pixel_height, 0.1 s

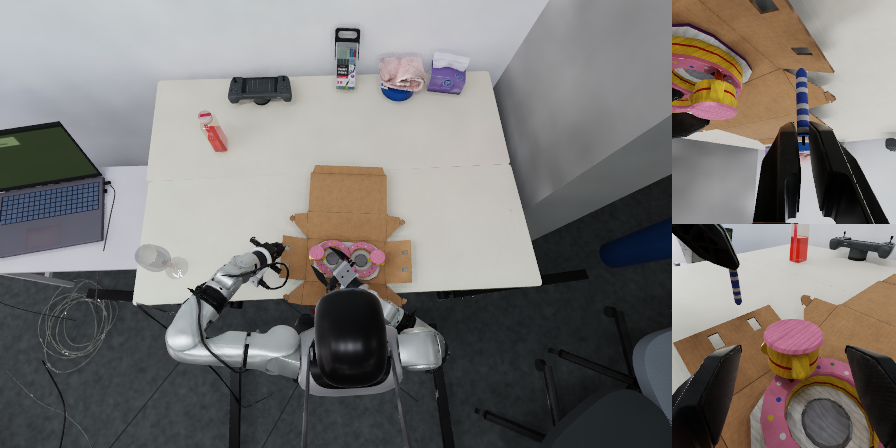R -33 938 200, -71 16 68, 69 1 72, 65. L -149 905 228, 38 77 52, -81 1 58, 7. Camera 1016, 0 95 31, 100 0 0

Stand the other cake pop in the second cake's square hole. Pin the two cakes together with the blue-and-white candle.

R328261108501500501501 L281247111500500500493
